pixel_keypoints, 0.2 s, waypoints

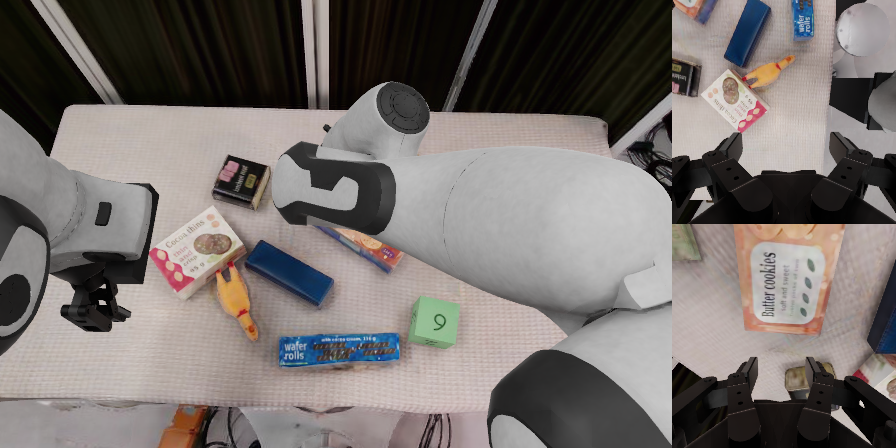R -32 -86 840, -34 15 93, -52 79 -32, 48. L -250 62 558, 1 38 92, -2 92 -38, 85. Camera 852, 2 -38 -93

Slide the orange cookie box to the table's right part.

R495398526482405521463441524
